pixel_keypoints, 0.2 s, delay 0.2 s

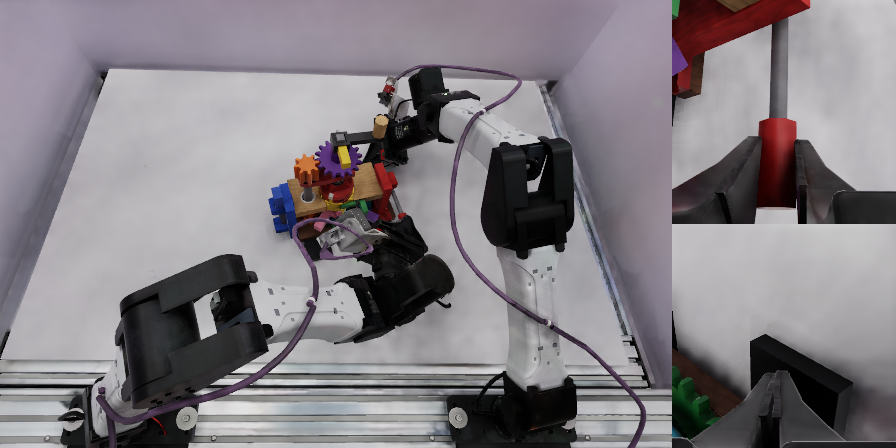R 60 -125 830, -75 18 64, 66 10 74, 0. L 118 -3 684, 1 -78 63, 58 -51 -64, 16. Camera 704, 3 -46 -89

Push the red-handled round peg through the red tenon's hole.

R575394505526419508531421507 L571582501568492509560500494
